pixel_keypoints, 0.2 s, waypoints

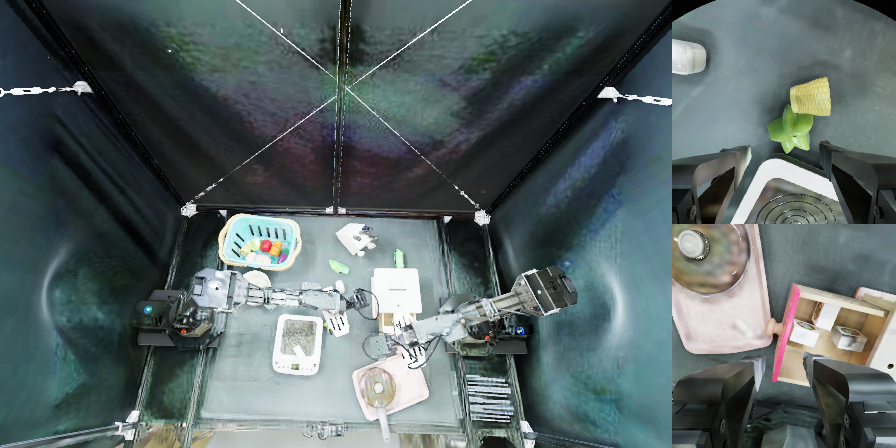R 204 358 1016, -3 44 90, -23 -88 42, 30. L -19 316 1127, -3 44 90, 37 84 -40, 57. Camera 1220, 2 -44 -90

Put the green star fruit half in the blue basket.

R577669500570690500565664500 L496639538500666533490631535
